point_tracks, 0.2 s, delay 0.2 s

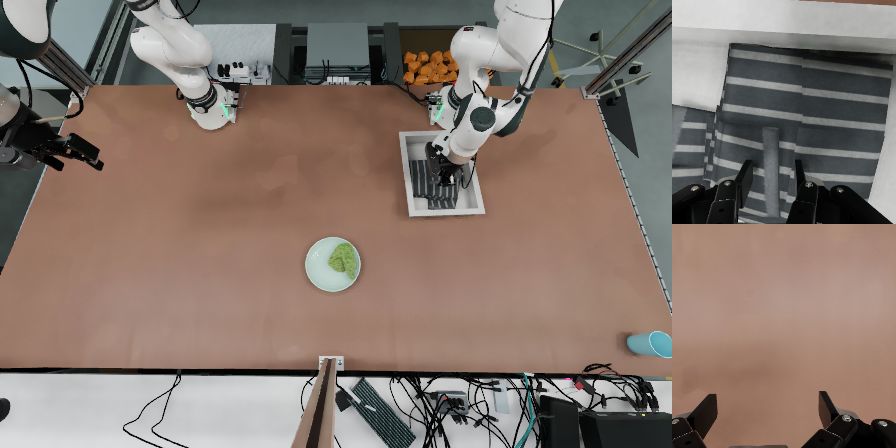R -578 -128 656, 2 36 93, -100 0 2, 88. L 404 -175 1115, 0 32 95, -8 -94 32, 40. Camera 1055, -1 -33 -95
0: (29.4, 133.4, 0.544)
1: (106.0, 167.8, 0.655)
2: (59.3, 167.8, 0.657)
10: (451.8, 162.8, 1.002)
11: (438.5, 172.2, 1.125)
12: (441.7, 186.0, 1.106)

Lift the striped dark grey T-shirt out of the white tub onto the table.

10: (450.4, 165.5, 1.013)
11: (437.6, 174.5, 1.137)
12: (440.9, 188.2, 1.117)
